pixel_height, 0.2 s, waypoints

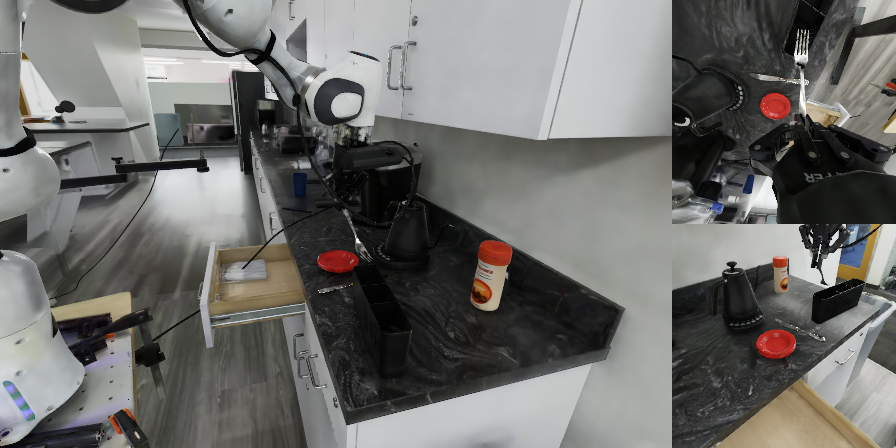R 18 260 793, -10 97 22, -85 3 -52, 12. Camera 710, 1 37 93, 100 -2 0

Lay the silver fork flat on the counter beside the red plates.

R337203450481482489488
